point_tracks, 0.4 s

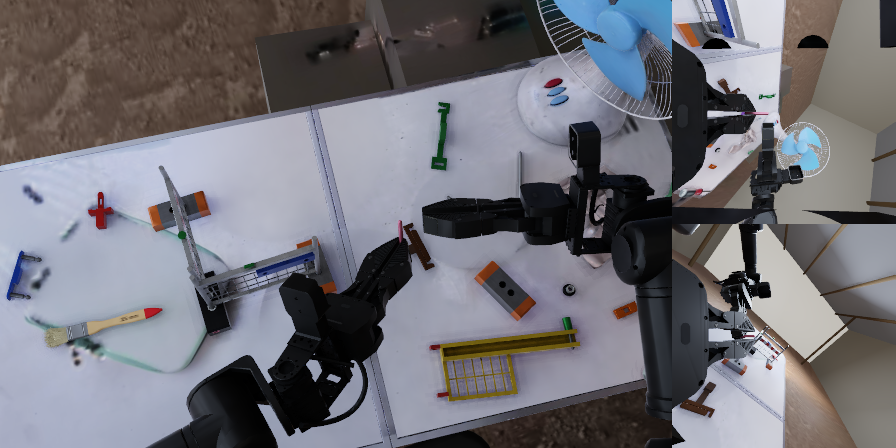R 131 -6 954, -99 6 11, 7 -45 89, 16. L 88 37 973, 51 -63 58, 82 17 -54, 5. Camera 1112, 0 -34 -94
0: (522.9, 214.1, 0.940)
1: (433.2, 225.4, 0.938)
2: (431.9, 213.7, 0.970)
10: (356.5, 312.2, 0.904)
11: (407.3, 252.7, 0.967)
12: (391.3, 249.2, 0.980)

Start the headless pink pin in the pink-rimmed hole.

0: (531.3, 213.7, 0.940)
1: (441.5, 224.9, 0.938)
2: (440.0, 213.0, 0.970)
10: (356.5, 312.1, 0.904)
11: (405.6, 252.3, 0.968)
12: (393.0, 249.6, 0.979)
